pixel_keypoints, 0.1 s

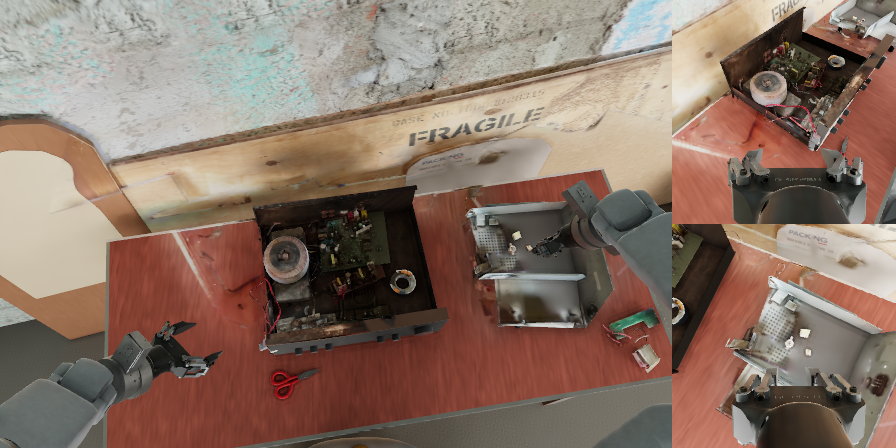R 452 49 1227, -12 20 97, 85 -49 20, 37. L -256 227 1107, 45 -11 89, 73 62 -29, 80. Camera 1331, -2 -41 -91

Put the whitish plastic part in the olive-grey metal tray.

done
